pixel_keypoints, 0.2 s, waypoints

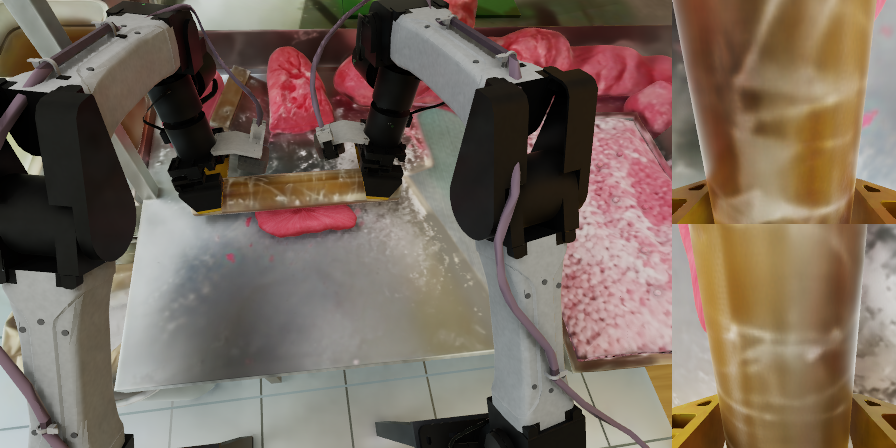R 54 -69 609, -17 71 68, -9 -70 71, 58. L -188 -47 590, 13 72 69, 11 68 -73, 58. Camera 561, 5 -46 -89

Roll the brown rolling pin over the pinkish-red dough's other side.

R547343543530448562526428513 L354352532384459558386438506
